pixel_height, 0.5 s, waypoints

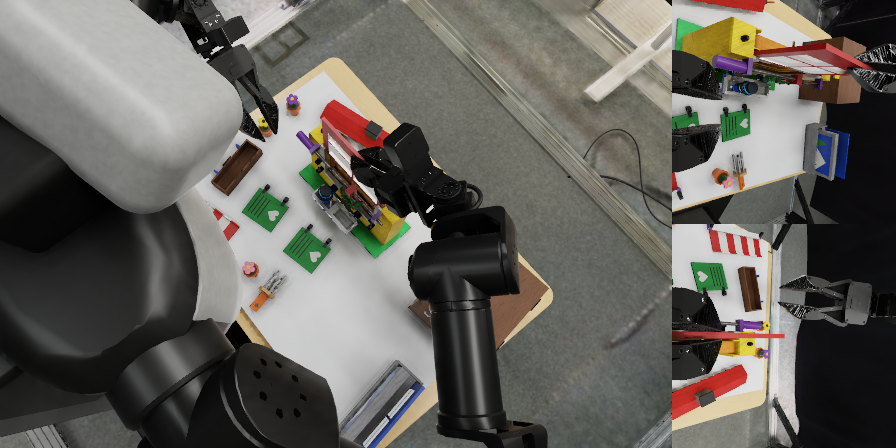R 39 835 333, -50 63 59, 75 -1 66, 6. L -131 900 410, 46 60 -66, -75 -15 -65, 23. Camera 1142, 0 97 25, 100 0 0

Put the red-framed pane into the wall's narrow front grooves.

R358161292500500500494 L267133242500500500499
